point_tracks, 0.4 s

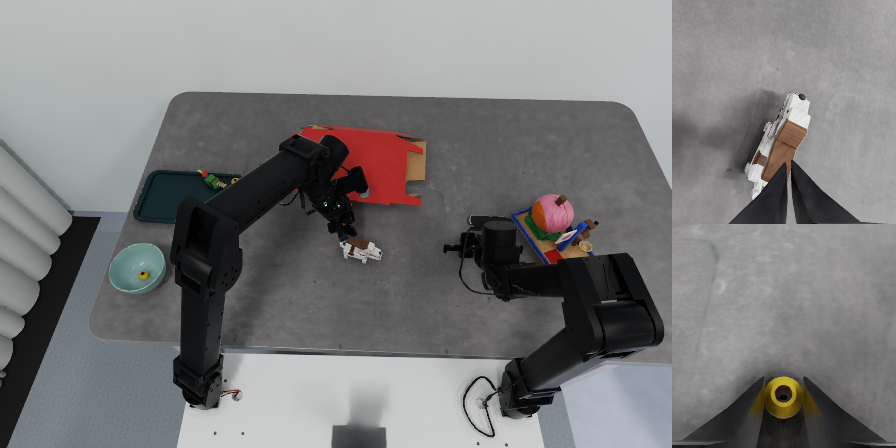R 332 34 985, 4 -31 95, 100 4 -3, 21. L 35 18 888, 48 58 65, 15 68 -72, 0. Camera 872, -1 -53 -85
0: (489.1, 257.2, 0.871)
1: (464.9, 237.6, 0.986)
2: (482.1, 238.2, 0.984)
10: (324.6, 197.7, 0.810)
11: (353.0, 235.3, 0.881)
12: (351.3, 228.9, 0.896)

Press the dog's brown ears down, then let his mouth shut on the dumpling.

0: (494.7, 249.2, 0.839)
1: (471.6, 230.3, 0.953)
2: (484.1, 230.8, 0.953)
10: (324.6, 197.8, 0.810)
11: (353.1, 235.4, 0.881)
12: (351.4, 229.0, 0.896)
